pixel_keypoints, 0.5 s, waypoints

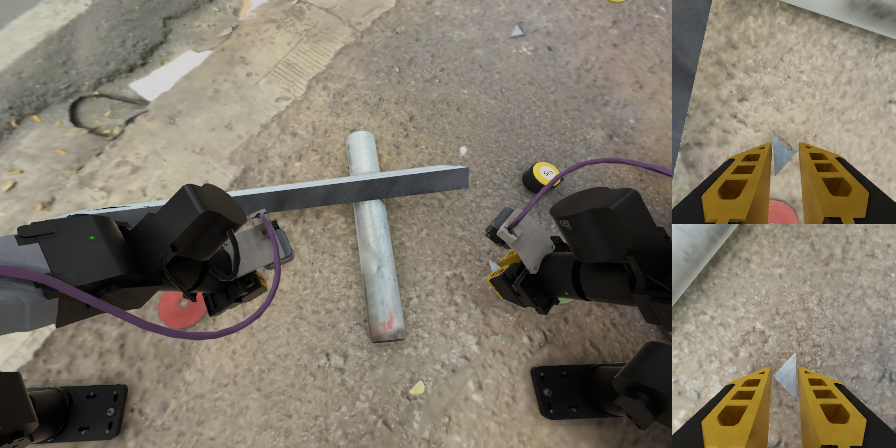R 254 73 512, -32 9 94, 70 -65 29, 21. L -122 75 508, 38 19 90, 42 84 -35, 22. Camera 547, 2 -39 -92

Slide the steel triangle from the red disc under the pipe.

R659516571594570517590537520 L391538511451586487450551487
